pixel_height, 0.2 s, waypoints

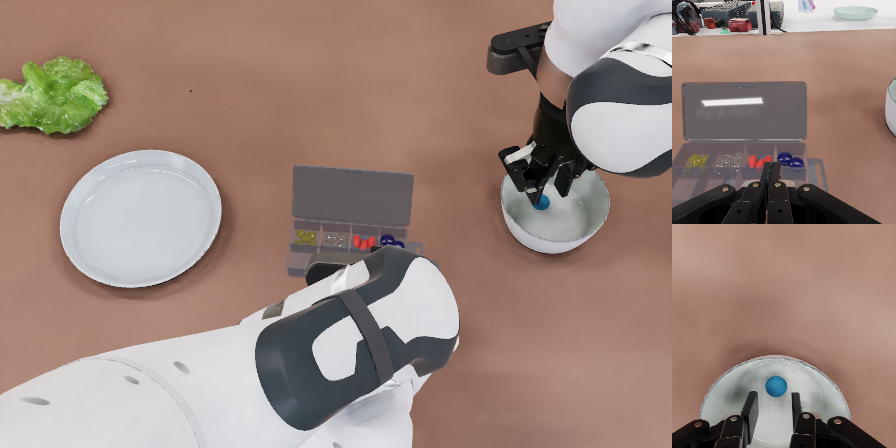R 225 812 532, 0 100 0, 95 0 32, 31. L 28 823 449, 8 50 86, 100 0 -10, 1. Camera 854, -2 86 52, 100 2 0

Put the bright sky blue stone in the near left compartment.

R546192032501500500501 L377259031500500500499
